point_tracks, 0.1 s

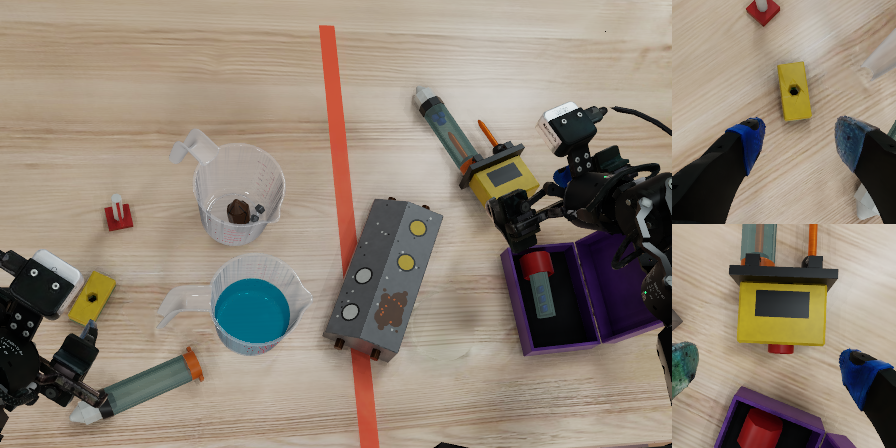R 212 -35 939, -41 -11 91, 86 -37 34, 89. L -255 85 791, 17 -26 95, 85 53 0, 45. Camera 865, 18 -38 -91
0: (599.7, 201.9, 0.830)
1: (486.6, 210.4, 0.920)
2: (562.8, 175.4, 0.958)
10: (-4.2, 368.3, 0.677)
11: (95.3, 332.6, 0.791)
12: (36.6, 296.1, 0.791)

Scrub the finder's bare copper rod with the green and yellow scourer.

0: (601.3, 195.2, 0.830)
1: (487.8, 201.4, 0.920)
2: (565.5, 166.7, 0.956)
10: (-0.6, 373.0, 0.682)
11: (98.0, 333.1, 0.796)
12: (38.2, 298.9, 0.796)
